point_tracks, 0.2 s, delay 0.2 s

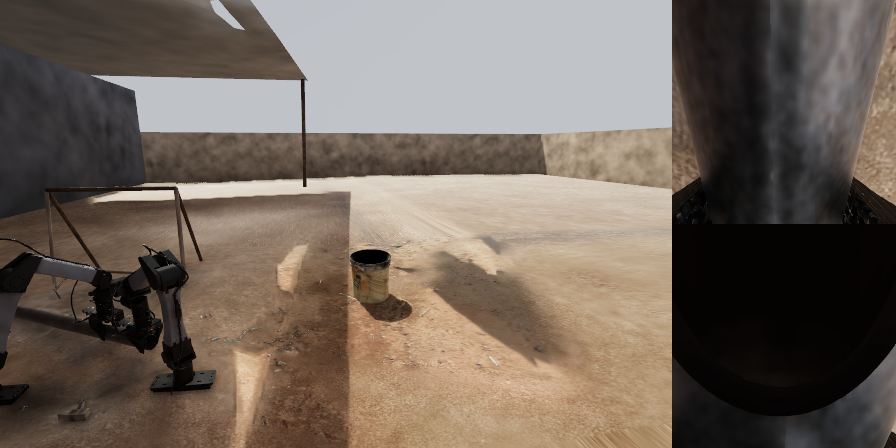R -715 464 1252, 7 97 22, 35 -23 91, 60. L -915 446 1327, 2 98 19, 36 -19 91, 53. Camera 785, 0 -97 -23
0: (142.4, 317.0, 1.226)
1: (139.2, 351.8, 1.216)
2: (157.4, 340.0, 1.288)
10: (105.0, 306.5, 1.304)
11: (118.4, 329.8, 1.360)
12: (100.5, 338.8, 1.293)

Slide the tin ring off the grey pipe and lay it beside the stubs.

0: (151.2, 316.0, 1.206)
1: (149.4, 350.8, 1.200)
2: (166.0, 339.5, 1.267)
10: (104.0, 300.0, 1.296)
11: (115.5, 324.7, 1.341)
12: (107.6, 329.1, 1.312)
